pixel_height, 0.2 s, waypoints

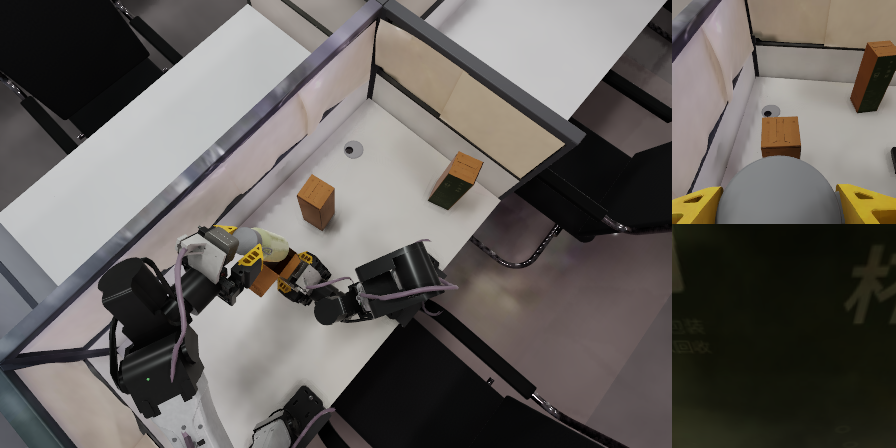R -112 936 129, -79 25 56, 58 -1 81, 66. L -151 598 128, 52 38 76, 83 -1 -56, 45. Camera 1009, 0 97 26, 100 0 0

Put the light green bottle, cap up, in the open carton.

R291270072500499499497 L245249405501501499489
